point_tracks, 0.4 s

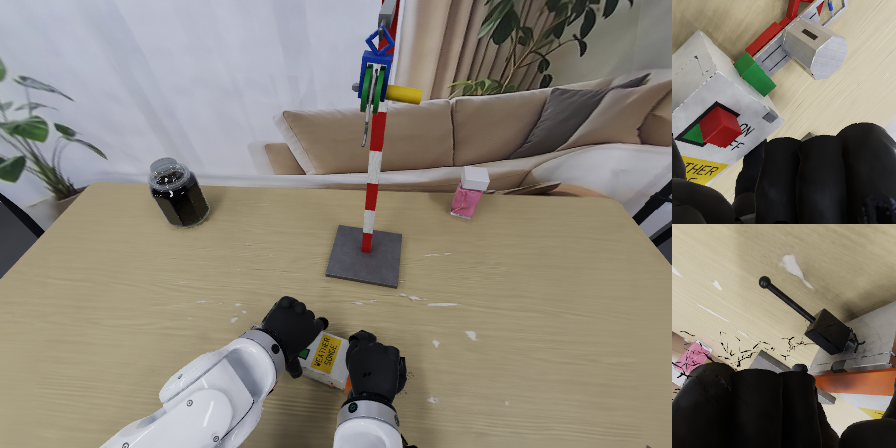R 73 263 545, -5 46 89, -32 83 -45, 77, tips -21 -88 213, -2 -193 207, -4 -128 129, 4 -129 100, 23 -132 101. L -75 223 578, 1 68 73, 34 -69 64, 69, tips -41 112 201, -24 200 197, -21 139 96, -6 135 87, 10 128 81. Camera 621, -1 -68 -74
0: (391.3, 368.1, 0.439)
1: (383.7, 343.5, 0.567)
2: (369.7, 400.8, 0.523)
3: (-0.021, -0.088, 0.213)
4: (-0.002, -0.193, 0.207)
5: (-0.004, -0.128, 0.129)
6: (0.004, -0.129, 0.100)
7: (0.023, -0.132, 0.101)
10: (288.6, 311.9, 0.490)
11: (305.8, 320.6, 0.606)
12: (286.1, 364.5, 0.550)
13: (-0.041, 0.112, 0.201)
14: (-0.024, 0.200, 0.197)
15: (-0.021, 0.139, 0.096)
16: (-0.006, 0.135, 0.087)
17: (0.010, 0.128, 0.081)

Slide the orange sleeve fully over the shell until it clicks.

0: (394.8, 368.8, 0.439)
1: (382.8, 355.4, 0.558)
2: (375.1, 388.8, 0.532)
3: (-0.022, -0.088, 0.213)
4: (-0.002, -0.194, 0.208)
10: (288.6, 312.0, 0.490)
11: (301.3, 330.7, 0.592)
12: (291.3, 353.0, 0.563)
13: (-0.042, 0.112, 0.201)
14: (-0.024, 0.201, 0.197)
